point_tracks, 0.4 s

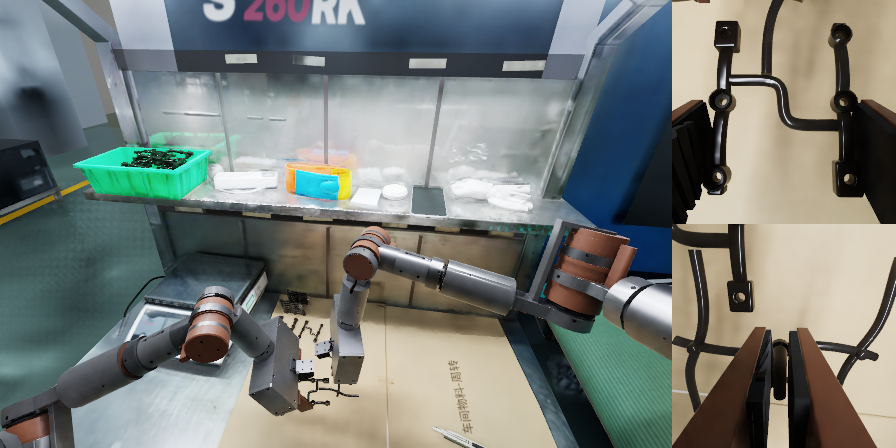R 4 305 676, -13 84 53, -7 -54 84, 6. L -63 333 642, 44 74 51, 7 54 -84, 55. Base. Camera 714, 1 -88 -47
0: (346.1, 330.7, 0.613)
1: (338.5, 374.1, 0.666)
2: (337.6, 362.8, 0.687)
10: (272.1, 358.4, 0.581)
11: (304.2, 409.0, 0.611)
12: (304.7, 372.5, 0.674)
base: (0.000, 0.000, 0.000)

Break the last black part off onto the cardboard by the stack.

0: (345.8, 330.2, 0.613)
1: (338.1, 372.5, 0.668)
2: (337.4, 363.9, 0.684)
10: (271.4, 369.3, 0.556)
11: (305.4, 397.5, 0.624)
12: (305.9, 379.1, 0.647)
base: (0.000, 0.000, -0.001)
